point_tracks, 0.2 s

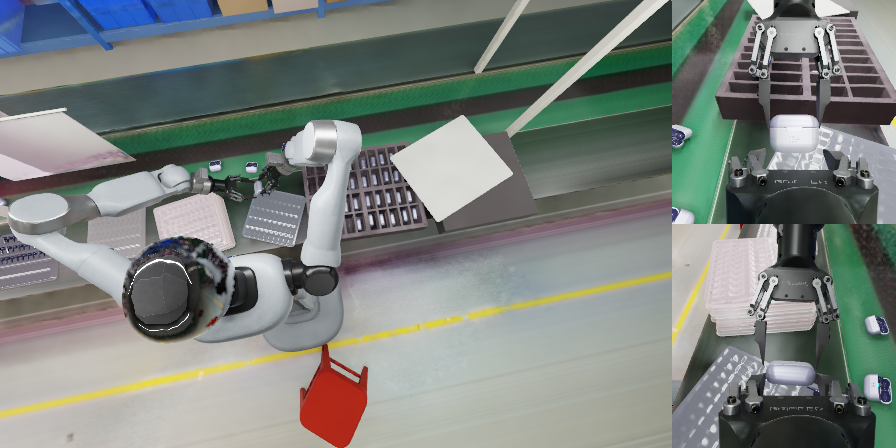R -323 -159 1104, -67 31 68, -22 -95 21, 58. L -354 -148 1120, 75 2 66, 19 95 -24, 70. Camera 1221, 0 -24 -97
0: (274.3, 174.4, 1.022)
1: (261.6, 195.3, 1.096)
2: (258.6, 178.2, 1.112)
10: (225.3, 186.4, 1.041)
11: (255.2, 199.3, 1.110)
12: (252.9, 180.2, 1.131)

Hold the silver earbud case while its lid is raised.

0: (274.3, 174.4, 1.022)
1: (261.4, 194.2, 1.097)
2: (258.8, 179.4, 1.111)
10: (226.1, 185.8, 1.039)
11: (256.0, 198.8, 1.107)
12: (253.8, 179.7, 1.128)
